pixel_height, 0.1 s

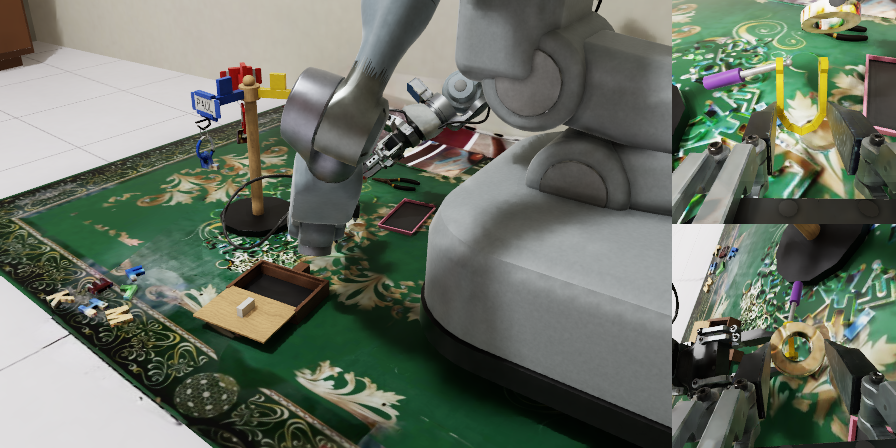R 50 579 1288, -77 54 -32, 14 65 75, 39. L 15 626 1238, 17 37 91, 98 0 -18, 35. Camera 696, 0 48 88, 100 1 0

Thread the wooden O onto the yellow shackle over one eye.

R358177114499500501461 L345205070500500500465
